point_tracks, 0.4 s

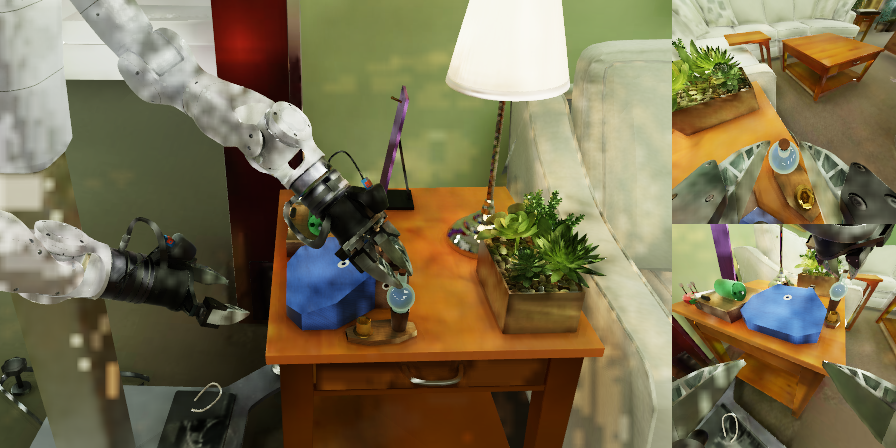R -180 127 1075, 76 23 60, 47 44 -77, 108. L 100 81 1021, 68 73 1, -45 42 -79, 38. Camera 681, 0 -87 -49
0: (161.8, 287.3, 1.003)
1: (215.7, 280.5, 1.124)
2: (242.2, 321.1, 1.026)
10: (347.8, 219.6, 1.020)
11: (392.2, 284.3, 0.998)
12: (405.7, 266.6, 1.043)

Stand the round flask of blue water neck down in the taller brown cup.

10: (349.0, 221.2, 1.020)
11: (397.8, 280.2, 1.011)
12: (403.3, 273.0, 1.029)
